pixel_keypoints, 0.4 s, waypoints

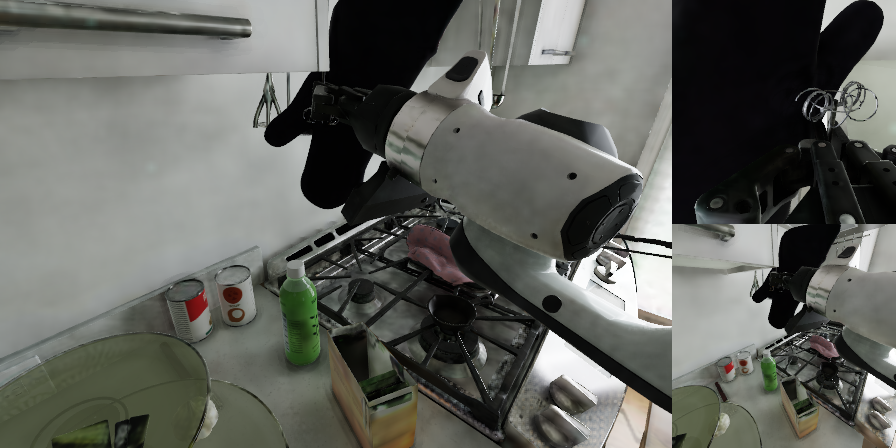R -17 -179 438, -57 -52 63, -80 19 -57, 7. Camera 503, -1 -90 -43

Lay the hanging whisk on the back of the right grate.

R560331485503296488491296497
